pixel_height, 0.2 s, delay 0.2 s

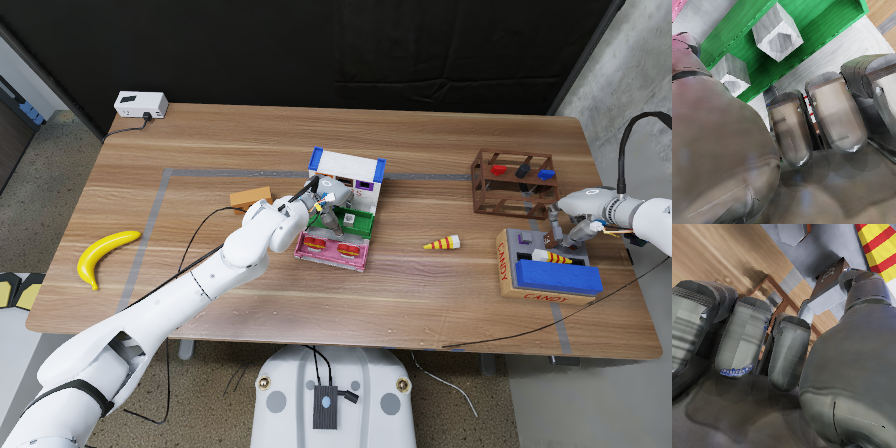R 513 727 357, 25 96 -15, -6 -14 -99, 29, tips -63 -145 229, -61 -185 230, -28 -145 132, -7 -147 129, 13 -153 122. L 16 782 422, 0 100 0, 22 0 97, 67, tips -75 130 219, -77 211 220, -33 152 123, -12 153 120, 8 159 113. Camera 848, 0 89 46, 100 0 0

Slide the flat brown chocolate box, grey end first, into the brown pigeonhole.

R570217197501496504487 L341215087500500500503
